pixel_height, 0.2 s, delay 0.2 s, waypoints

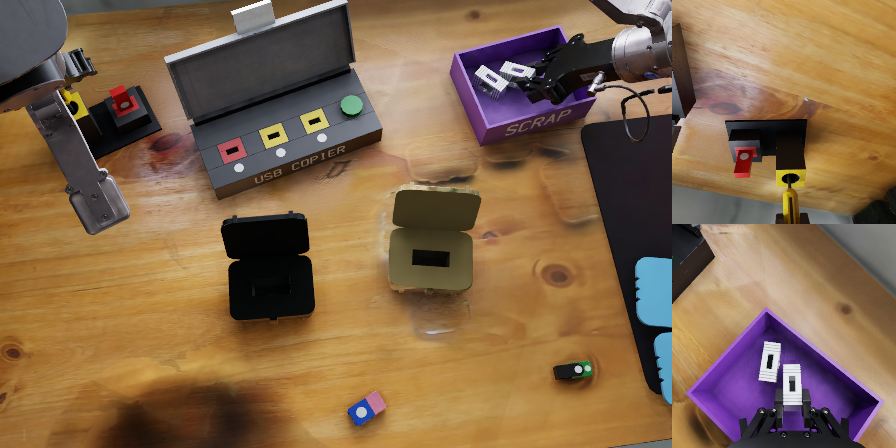R 239 772 488, -52 79 32, 54 1 84, 17. L -302 686 422, -22 89 40, -87 0 -49, 16. Camera 812, 0 93 36, 100 0 0

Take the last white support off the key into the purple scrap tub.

R533075041500500500484 L057092113500502500484
